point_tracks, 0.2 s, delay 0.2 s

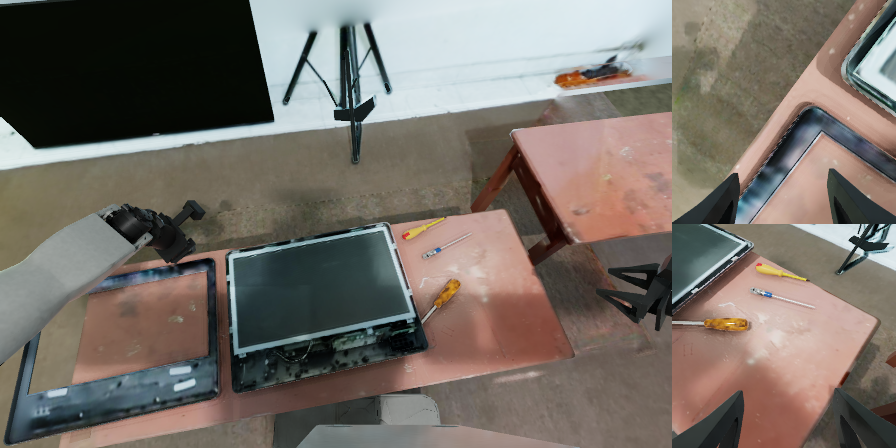R 550 118 667, -58 -21 78, 69 -64 34, 55. L -383 50 837, 7 22 97, 71 68 -20, 54. Base. Camera 898, 0 -47 -88
0: (694.9, 307.1, 0.573)
1: (601.7, 296.0, 0.654)
2: (616.9, 270.0, 0.680)
10: (155.8, 234.7, 0.720)
11: (193.2, 253.8, 0.830)
12: (175.3, 233.8, 0.845)
base: (0.000, 0.000, 0.000)

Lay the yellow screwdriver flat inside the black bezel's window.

0: (694.9, 307.1, 0.573)
1: (601.6, 296.1, 0.654)
2: (617.0, 269.8, 0.680)
10: (204.8, 235.9, 0.727)
11: (238.2, 247.2, 0.842)
12: (214.3, 232.7, 0.850)
